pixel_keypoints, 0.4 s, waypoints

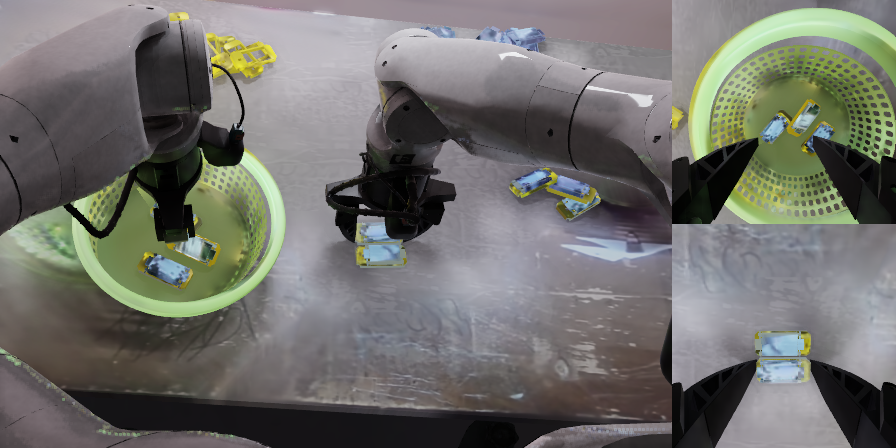R 54 7 972, -10 58 81, -99 1 -13, 63. L -185 -20 892, -11 42 90, 19 90 -40, 76. Camera 853, 13 -48 -87

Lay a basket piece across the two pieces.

R560417501581509502505510500 L316468479370548505315466479
